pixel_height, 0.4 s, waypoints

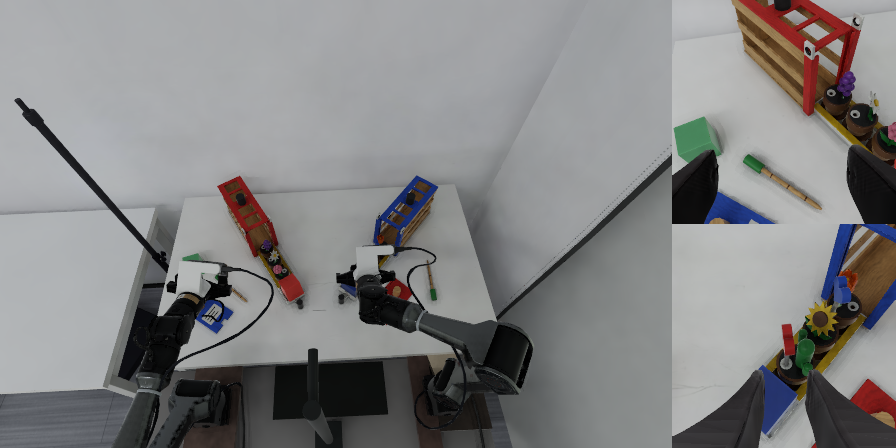R 55 854 434, -4 69 73, 100 1 4, 22. L -330 805 395, 1 57 82, 100 6 -5, 70. Camera 1032, -2 83 56, 100 2 0

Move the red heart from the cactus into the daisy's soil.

R362259124500500500513 L210275227500500500499
